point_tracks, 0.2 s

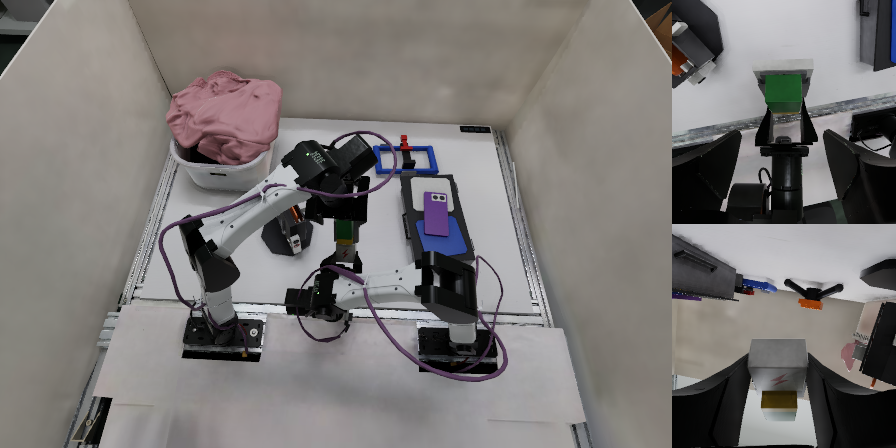R 26 87 935, 20 -34 92, -98 -5 19, 50. L 9 -11 836, 16 18 97, 98 6 -18, 84. Camera 988, 2 -48 -87
0: (337.0, 279.9, 0.825)
1: (359.5, 258.6, 0.928)
2: (332.9, 256.7, 0.942)
10: (330.8, 207.6, 0.719)
11: (362.2, 220.5, 0.826)
12: (318.2, 218.1, 0.845)

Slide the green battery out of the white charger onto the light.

0: (337.0, 279.9, 0.825)
1: (356.2, 258.4, 0.930)
2: (336.1, 256.9, 0.940)
10: (331.7, 207.5, 0.726)
11: (358.0, 220.1, 0.834)
12: (325.2, 218.6, 0.849)
